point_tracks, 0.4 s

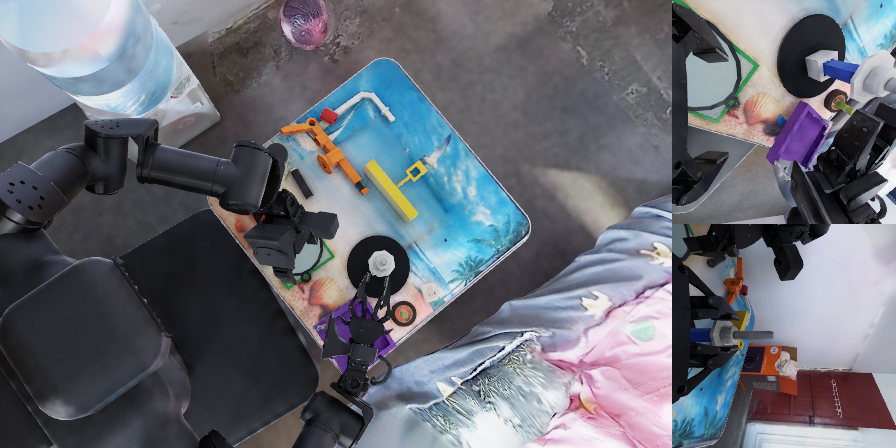R 86 118 1343, 25 -96 12, 97 25 -2, 31. L -69 95 1436, 31 66 69, -37 75 -55, 105. Camera 1497, 0 -12 -99
0: (362.9, 336.8, 1.329)
1: (365.2, 277.4, 1.343)
2: (388.9, 283.5, 1.342)
10: (285.6, 231.7, 1.353)
11: (293.8, 289.0, 1.402)
12: (315.7, 245.0, 1.470)

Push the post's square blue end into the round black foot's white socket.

0: (362.9, 340.2, 1.325)
1: (365.0, 280.5, 1.338)
2: (389.2, 286.7, 1.337)
10: (285.6, 231.8, 1.353)
11: (293.8, 289.0, 1.401)
12: (315.7, 245.1, 1.470)
